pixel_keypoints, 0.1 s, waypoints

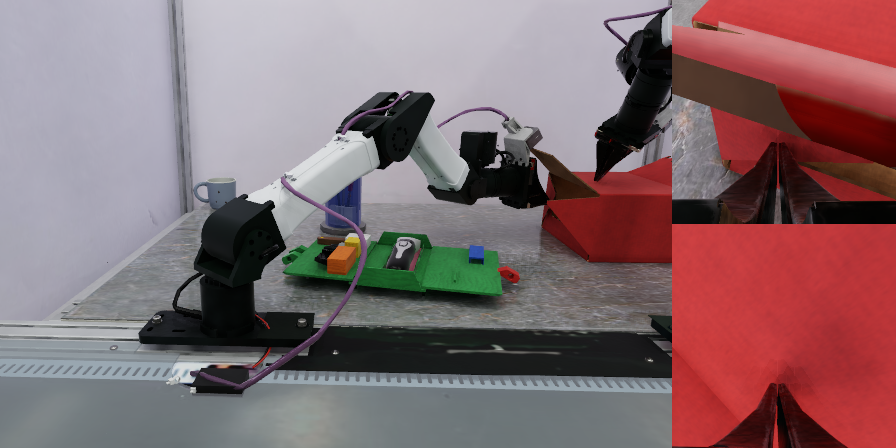R 494 -94 941, -1 72 70, 62 55 -56, 0. L 428 -54 1042, 93 -6 36, 36 25 -90, 0. Camera 300, 0 -96 -26

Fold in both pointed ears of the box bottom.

R795348490760411508769420511 L661465496712462497705459497
